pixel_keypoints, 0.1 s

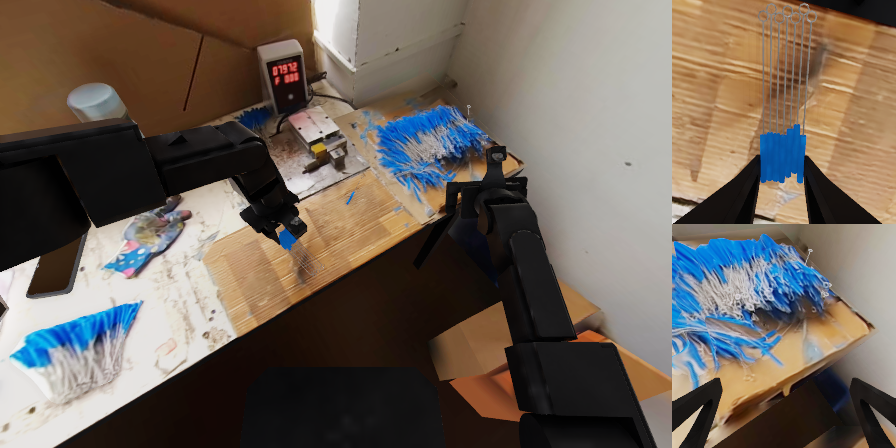R 299 -83 640, 10 -47 88, 99 -6 -14, 99. L -112 22 633, 18 64 74, -71 61 -35, 34. Base. Camera 600, 0 -50 -87

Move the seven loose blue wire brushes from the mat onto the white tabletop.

R659478500 L420457492438522503445513484 B500500500
